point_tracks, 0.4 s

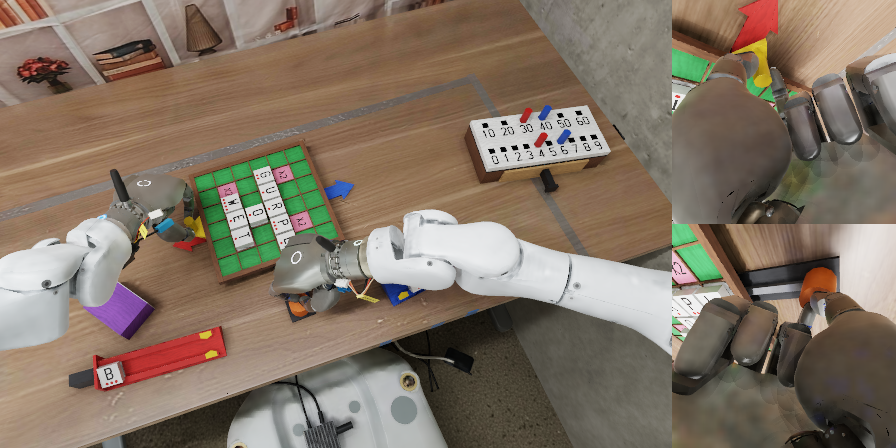R -63 130 761, -1 44 90, 86 46 -22, 0, tips -52 -159 224, -53 -163 223, -30 -138 133, -6 -138 135, 8 -150 123. L -258 1 807, 0 44 90, -26 -87 43, 14, tips -59 153 217, -61 177 219, -35 150 122, -17 156 123, 5 158 114. Camera 783, 0 -44 -90
0: (292.1, 278.6, 0.653)
1: (292.8, 299.3, 0.763)
2: (302.9, 305.4, 0.758)
3: (-0.052, -0.159, 0.224)
4: (-0.053, -0.163, 0.223)
5: (-0.030, -0.138, 0.133)
6: (-0.006, -0.138, 0.135)
7: (0.008, -0.150, 0.123)
10: (167.1, 190.1, 0.699)
11: (188.3, 216.4, 0.814)
12: (190.6, 233.0, 0.800)
13: (-0.059, 0.153, 0.217)
14: (-0.061, 0.177, 0.219)
15: (-0.035, 0.150, 0.122)
16: (-0.017, 0.156, 0.123)
17: (0.005, 0.158, 0.114)

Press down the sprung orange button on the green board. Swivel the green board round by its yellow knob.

0: (291.5, 279.5, 0.654)
1: (292.4, 300.4, 0.764)
2: (302.5, 306.4, 0.759)
10: (171.5, 197.7, 0.692)
11: (192.5, 223.6, 0.807)
12: (194.8, 239.6, 0.793)
